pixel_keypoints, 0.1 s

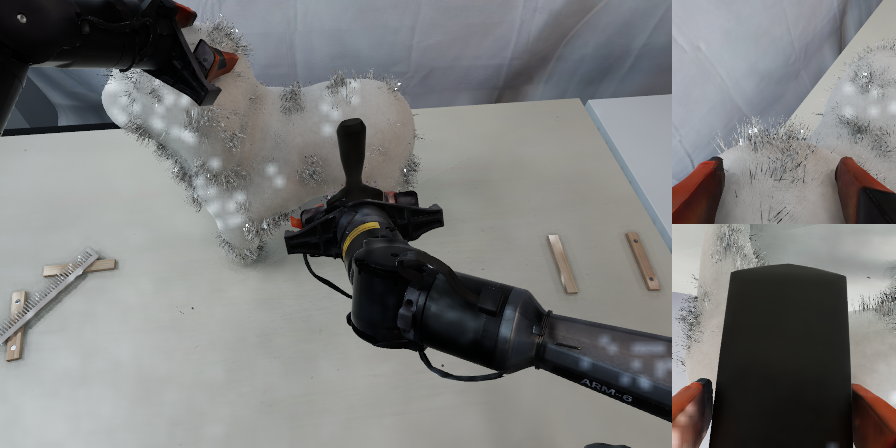R 23 -16 572, -8 -32 94, -98 18 -2, 68. L -144 -201 531, 43 -28 86, 67 73 -10, 59. Camera 701, 3 -56 -83

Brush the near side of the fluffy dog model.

R467522462473486479432482464 L282227513395278511347201515
